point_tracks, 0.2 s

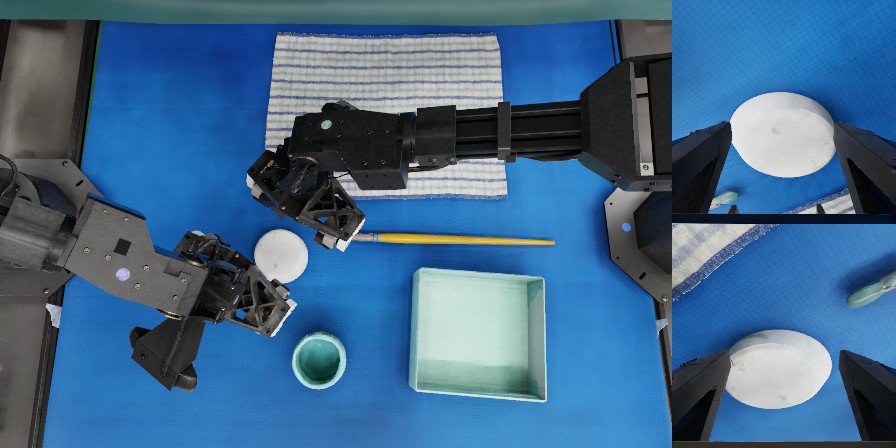R -47 0 638, -9 38 92, 82 56 -15, 59. L -113 76 611, 10 10 99, -81 -57 14, 54. Camera 666, -1 -22 -98
0: (305.2, 184.7, 0.527)
1: (280.2, 208.6, 0.644)
2: (325.3, 239.8, 0.632)
10: (220.9, 282.7, 0.492)
11: (230.9, 264.3, 0.616)
12: (274.0, 296.7, 0.606)

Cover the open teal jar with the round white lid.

0: (303.1, 179.9, 0.514)
1: (276.6, 204.3, 0.630)
2: (322.4, 236.7, 0.619)
10: (221.3, 282.9, 0.494)
11: (230.5, 264.2, 0.618)
12: (274.2, 296.9, 0.608)
